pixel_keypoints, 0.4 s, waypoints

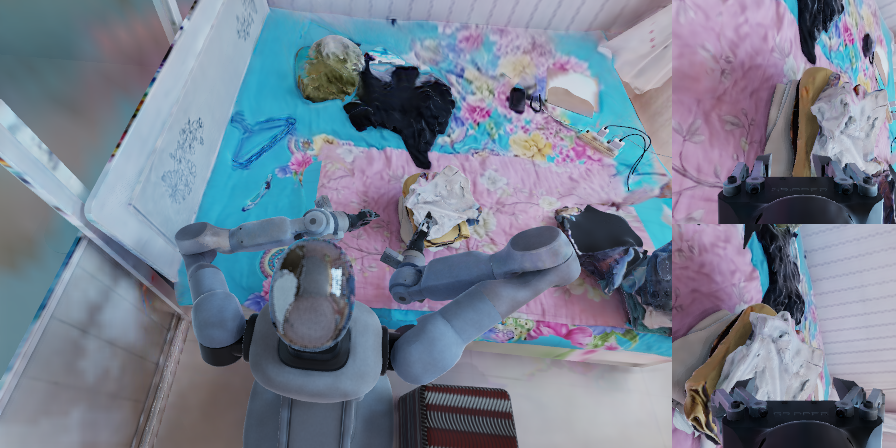R 291 -8 1204, 34 -60 73, 27 -68 -68, 87. L 128 -17 1244, 62 -7 78, 67 -47 -57, 46. Camera 1273, 2 -51 -86

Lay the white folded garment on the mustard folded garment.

done
